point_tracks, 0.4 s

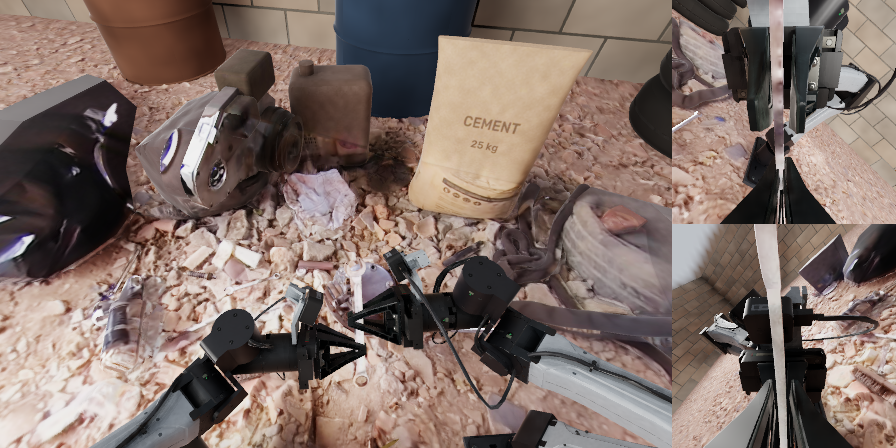R 32 144 512, -100 7 -1, -2 -15 99, 14. L 33 194 520, 100 -5 2, 3 16 -99, 5. Camera 850, -2 -64 -77
0: (434.7, 312.2, 0.513)
1: (357.8, 323.0, 0.495)
2: (356.0, 313.6, 0.529)
10: (280.0, 352.4, 0.517)
11: (357.9, 352.5, 0.508)
12: (356.4, 344.2, 0.533)

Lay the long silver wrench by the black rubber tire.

0: (434.6, 311.2, 0.513)
1: (357.2, 319.5, 0.502)
2: (356.2, 314.0, 0.521)
10: (279.9, 352.4, 0.517)
11: (359.1, 359.0, 0.490)
12: (355.6, 338.8, 0.549)
